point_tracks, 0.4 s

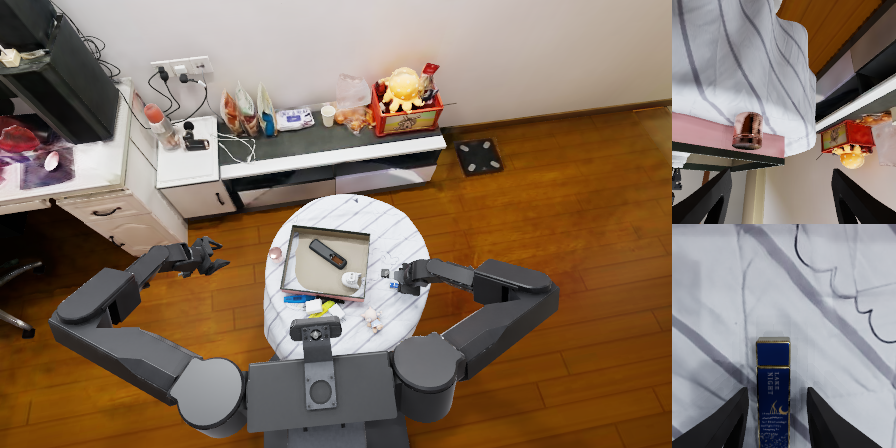R 228 214 1244, -21 39 90, 14 -90 42, 37. L -381 104 1198, 56 3 83, -51 -77 37, 64. Camera 1238, -1 -43 -90
0: (415.4, 276.5, 1.136)
1: (400.8, 293.2, 1.232)
2: (401.8, 277.4, 1.256)
10: (190.6, 256.8, 1.099)
11: (217.9, 245.1, 1.214)
12: (227.7, 265.2, 1.182)

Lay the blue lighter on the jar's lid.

0: (415.5, 276.7, 1.139)
1: (401.1, 293.4, 1.235)
2: (402.1, 277.7, 1.258)
10: (189.6, 257.2, 1.100)
11: (216.6, 245.4, 1.215)
12: (226.7, 265.7, 1.183)
